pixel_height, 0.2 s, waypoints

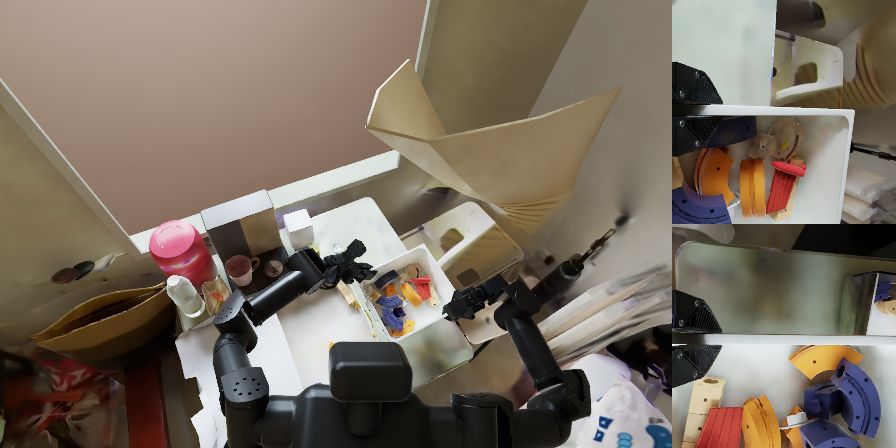R 389 1297 502, -27 96 6, -45 -18 87, 10. L 135 1285 661, 68 67 30, 45 -5 -89, 10. Camera 1516, 0 83 56, 100 0 0

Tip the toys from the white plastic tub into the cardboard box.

R444312227503499499490 L369270238502499499490
